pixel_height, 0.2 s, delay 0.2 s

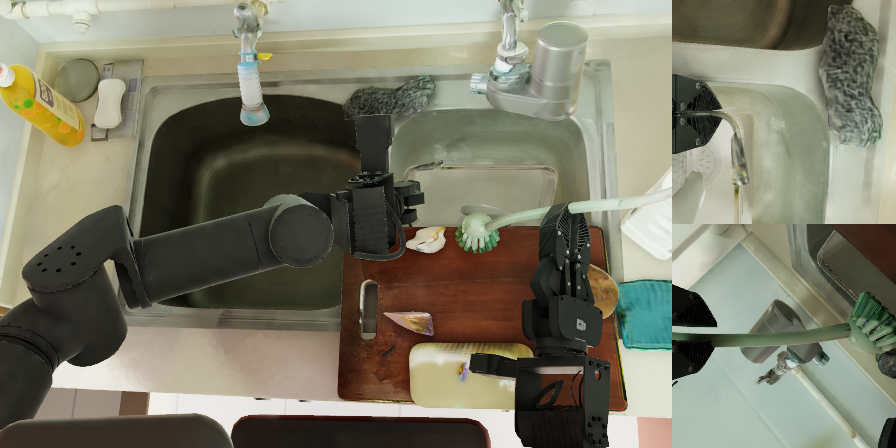R 144 799 227, 14 7 99, -73 -67 15, 13. L -50 998 335, 18 88 44, 98 -16 -7, 2. Camera 1186, -16 95 27, 99 16 0

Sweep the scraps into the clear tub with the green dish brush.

R493246400501498509487 L408189188500500500498
